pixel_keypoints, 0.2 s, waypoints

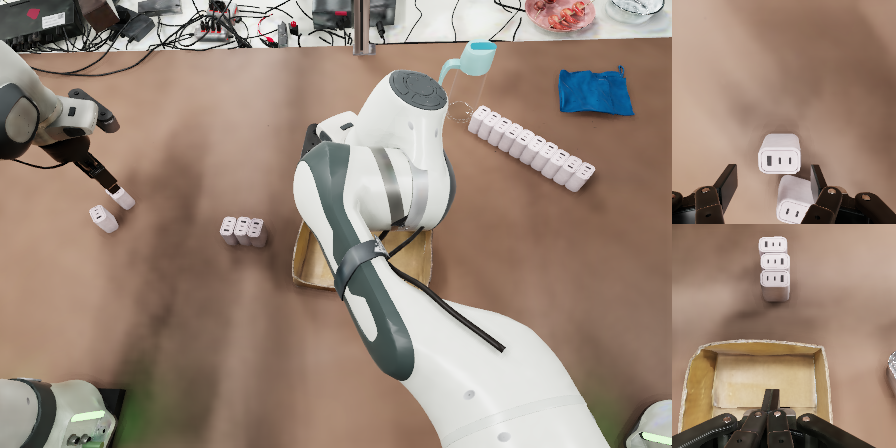R -9 -13 738, -28 39 88, 17 -88 44, 0. L -505 -94 865, 5 46 89, 78 54 -32, 66. Camera 782, -5 -46 -89

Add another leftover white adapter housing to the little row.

R515445500 L235384495281451495259423494
